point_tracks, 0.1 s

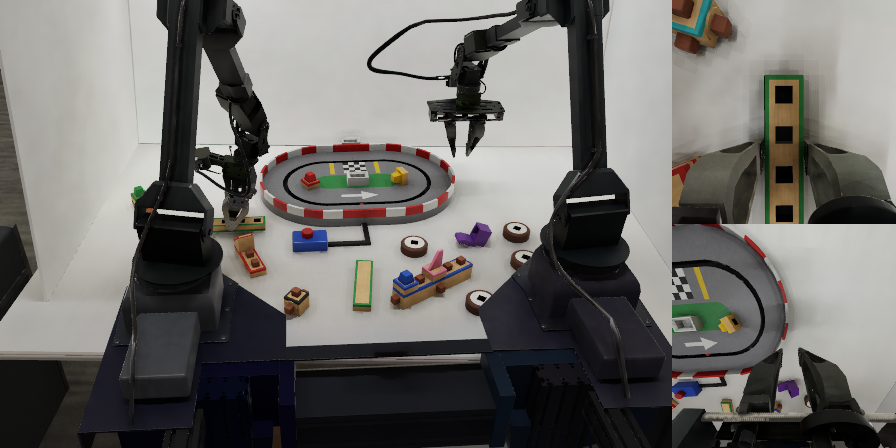R 263 -160 1333, 1 81 59, 100 -1 0, 21. L -209 -8 1275, -26 82 51, -8 -54 84, 31. Camera 713, 0 -84 -55
0: (467.7, 94.7, 1.263)
1: (451.5, 148.0, 1.333)
2: (471.1, 147.7, 1.333)
10: (243.0, 168.4, 1.214)
11: (232.4, 213.5, 1.296)
12: (230.9, 227.1, 1.253)

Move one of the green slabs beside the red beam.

0: (467.6, 94.7, 1.263)
1: (451.2, 148.0, 1.333)
2: (471.3, 147.7, 1.333)
10: (242.9, 170.4, 1.214)
11: (232.6, 218.6, 1.286)
12: (231.7, 224.1, 1.269)
